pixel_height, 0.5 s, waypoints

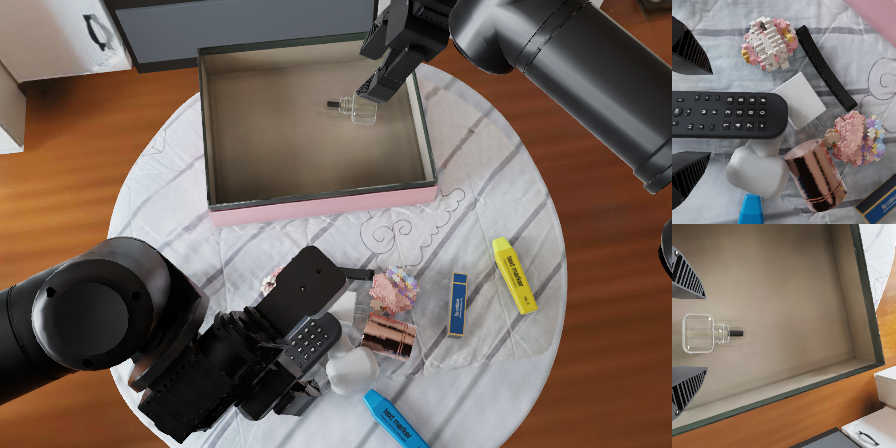R 41 661 480, -42 91 4, 10 0 99, 55. L -58 711 128, 18 97 19, 70 1 -71, 65. Camera 754, 0 92 39, 100 0 0

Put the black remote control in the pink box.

R369074094500500500501 L286370016499499500499
